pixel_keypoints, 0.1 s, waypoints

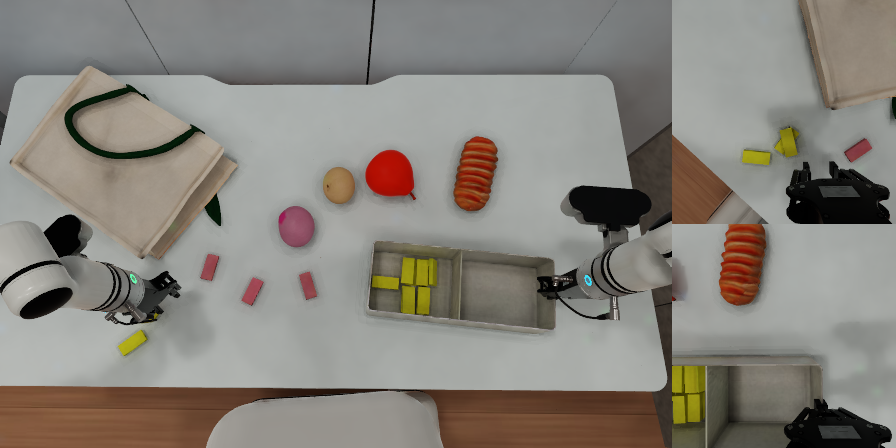R 347 112 773, 2 30 95, 99 10 -5, 2. L -278 124 783, 6 23 97, 70 -70 13, 32. Camera 841, -1 -30 -96

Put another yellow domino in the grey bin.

R752584499710603499721605500 L280609509328601509303641505
